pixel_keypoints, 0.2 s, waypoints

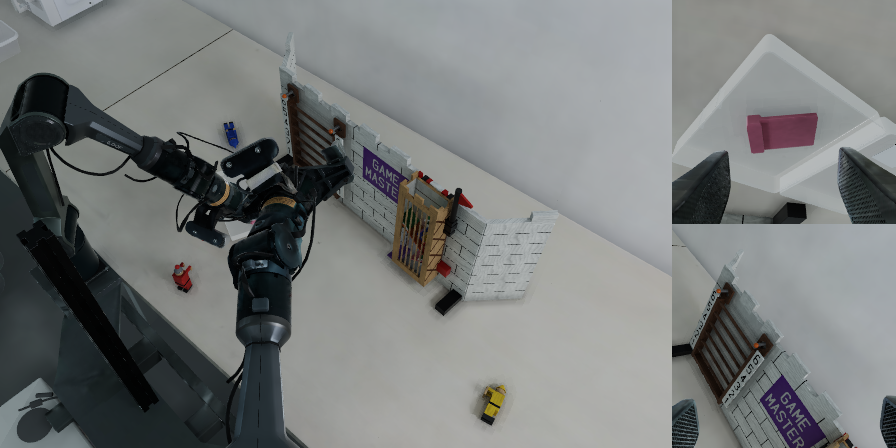R -40 -84 862, 17 -55 82, 84 -35 -41, 100. L -192 -31 1240, 21 21 95, -89 -35 28, 60. Camera 1010, -1 -61 -79

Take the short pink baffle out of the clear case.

R452478500 L387459515391470515428492514
